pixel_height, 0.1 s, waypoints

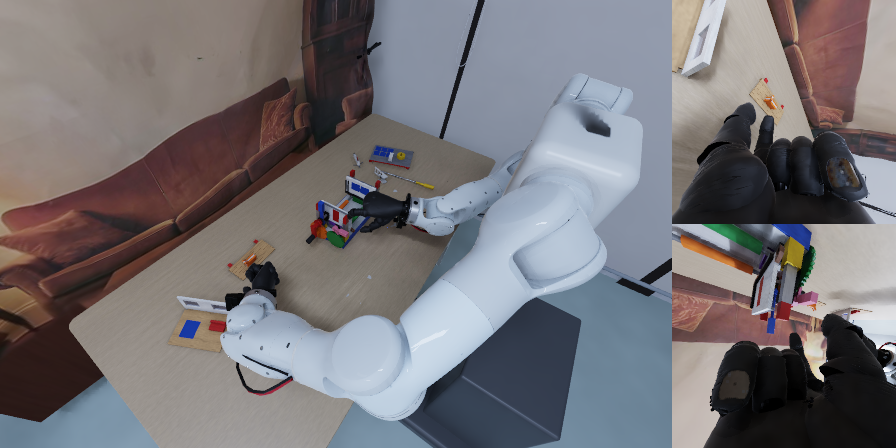R 66 696 625, -70 63 -34, 70 48 -53, 43, tips 1 -124 193, 2 -174 196, -6 -136 119, 4 -135 105, 26 -135 103. L -240 744 439, -59 77 24, 38 0 93, 23, tips 18 137 190, 19 170 187, -2 143 106, 14 142 90, 40 133 86. Camera 843, 0 75 67, 100 0 0

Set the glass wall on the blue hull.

R356217162499500501502t500500500i500500500 L243286099500497501499t500500500i500501501l500500500
